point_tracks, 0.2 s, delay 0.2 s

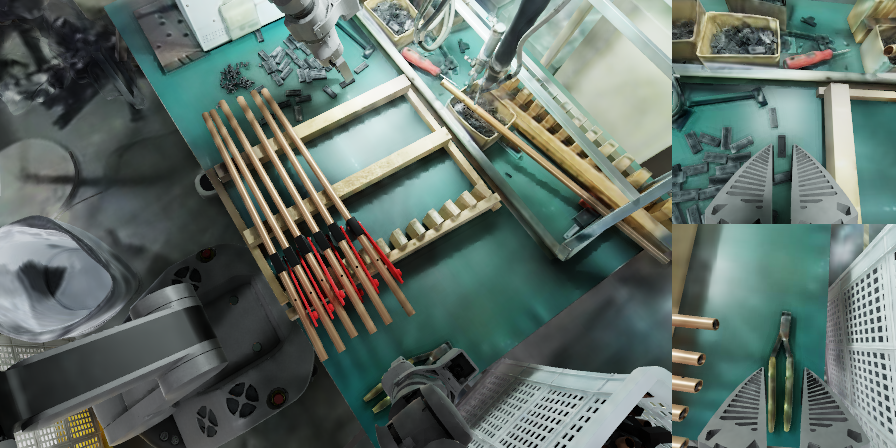R 143 287 755, 14 20 97, 61 76 -25, 54. L 19 -355 949, 33 16 93, 54 78 -32, 26. Camera 850, 0 -29 -96
0: (415.7, 391.0, 0.639)
1: (399.8, 361.5, 0.764)
2: (425.7, 395.4, 0.746)
10: (325.6, 43.1, 0.837)
11: (349.4, 78.9, 0.941)
12: (338.7, 66.0, 0.956)

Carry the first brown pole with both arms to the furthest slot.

0: (416.6, 384.3, 0.588)
1: (400.7, 356.5, 0.712)
2: (427.2, 385.4, 0.697)
10: (312.4, 36.0, 0.779)
11: (337.5, 78.5, 0.882)
12: (328.3, 62.7, 0.898)
